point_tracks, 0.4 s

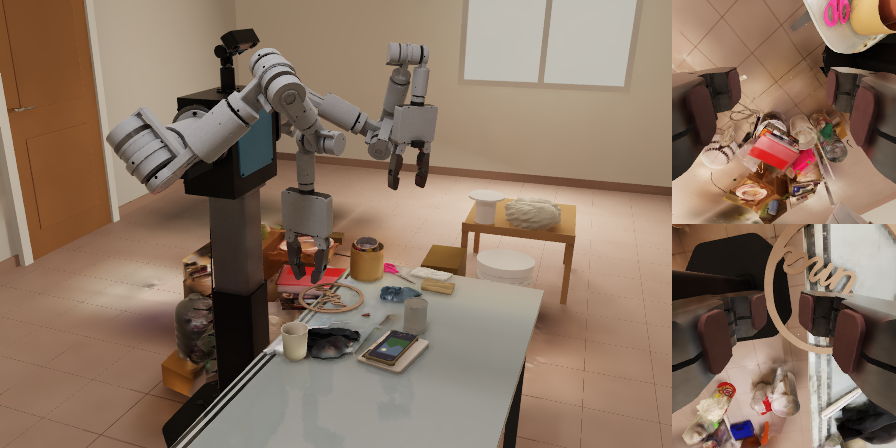R -86 166 1985, 1 92 39, 85 20 -48, 45. L 249 -137 2259, -8 93 35, -88 10 -46, 102. Camera 895, 0 -94 -34
0: (307.4, 242.4, 1.938)
1: (299.7, 275.3, 2.001)
2: (317.2, 280.2, 1.969)
10: (410.8, 151.9, 2.218)
11: (392.1, 186.3, 2.231)
12: (420.9, 183.9, 2.287)

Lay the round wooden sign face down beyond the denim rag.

0: (303.6, 240.6, 1.950)
1: (295.2, 273.7, 2.010)
2: (313.7, 277.5, 1.986)
10: (410.8, 151.9, 2.217)
11: (392.1, 186.3, 2.231)
12: (420.9, 183.9, 2.287)
